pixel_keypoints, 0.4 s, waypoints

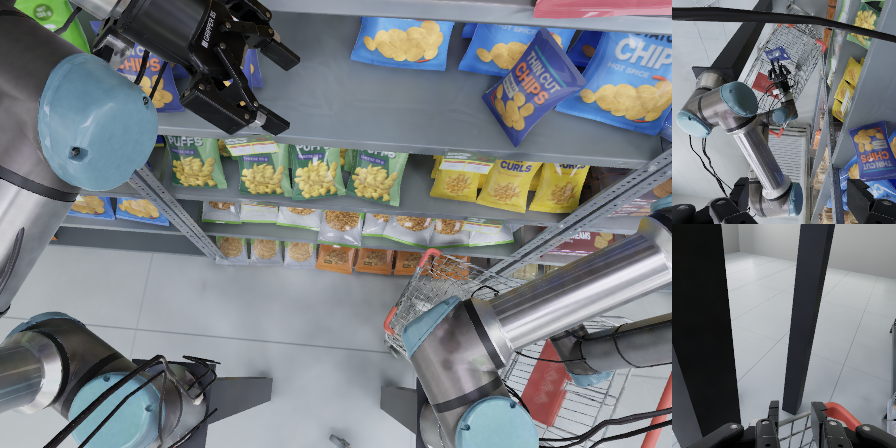R 293 287 1206, -79 44 42, -38 -90 23, 30. L -51 -135 491, 69 36 63, 9 -91 41, 80. Camera 840, 0 -31 -95

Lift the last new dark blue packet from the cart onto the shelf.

R651635632635683637623659648 L350202500458252502445370498
